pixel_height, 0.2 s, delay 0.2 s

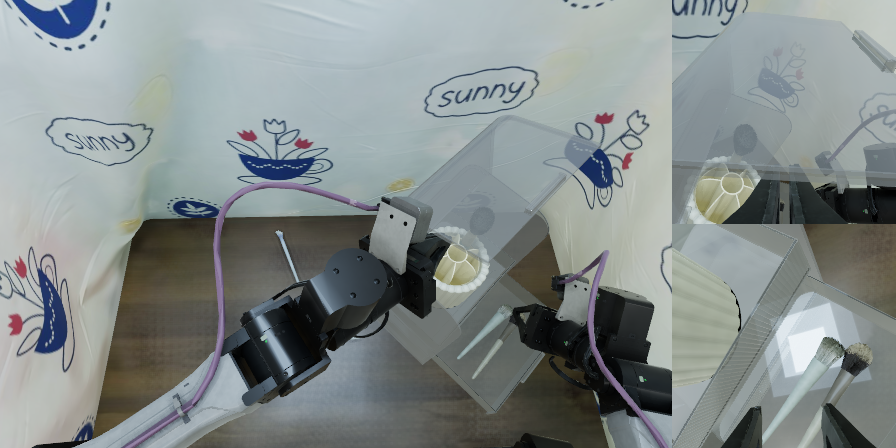R 349 741 193, -18 80 57, 93 32 -15, 30. L 138 488 219, 77 20 60, 62 -45 -65, 5. Camera 938, 2 89 45, 100 -2 0

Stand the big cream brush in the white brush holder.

R527325169463527496501 L440243451500500500501
